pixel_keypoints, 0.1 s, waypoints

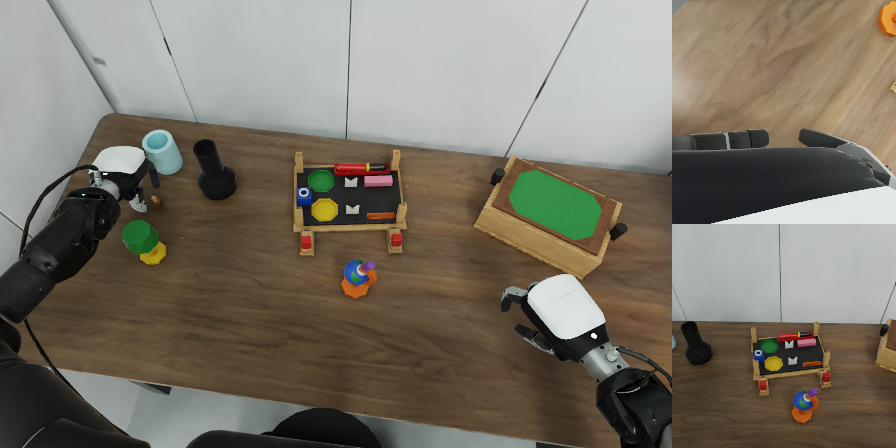R 298 158 770, -36 38 85, -51 -84 16, 27, tips -55 130 170, -52 174 165, -39 119 98, -57 126 97, -77 128 95. L -384 -61 949, 26 50 83, 15 -87 47, 43, tips 59 121 172, 54 185 164, 41 124 102, 57 127 101, 77 129 98. Camera 846, 0 -48 -88

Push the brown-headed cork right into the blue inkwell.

R732615500685660500667620501t500500500i500499500 L280408505322443503312477507t500500500
